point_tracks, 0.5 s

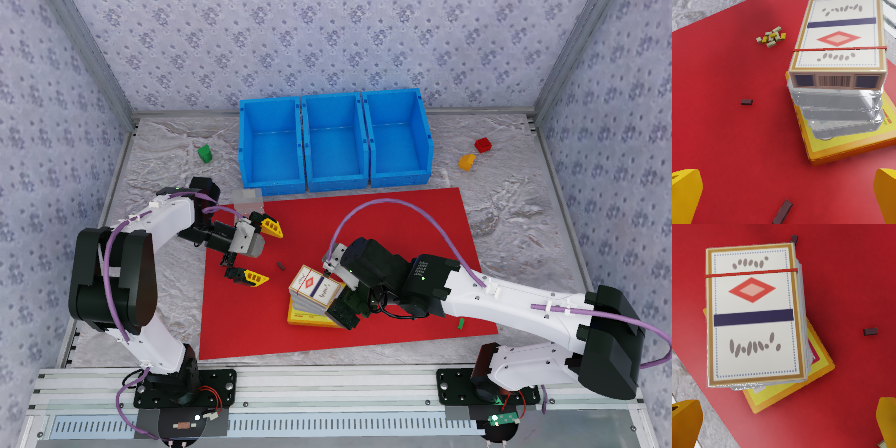R 21 126 868, -47 14 87, 54 -74 41, 90. L -138 67 936, 85 37 37, -26 91 -31, 91. Camera 950, -1 -50 -86
0: (381.1, 287.8, 0.763)
1: (331.7, 311.8, 0.845)
2: (361.3, 266.8, 0.890)
10: (215.8, 235.5, 0.892)
11: (261.9, 281.2, 0.919)
12: (278.2, 231.7, 0.953)

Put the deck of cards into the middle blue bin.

0: (371.3, 283.4, 0.758)
1: (320.7, 309.3, 0.835)
2: (348.3, 263.2, 0.883)
10: (221.3, 235.6, 0.890)
11: (264.4, 284.8, 0.907)
12: (284.6, 237.2, 0.943)
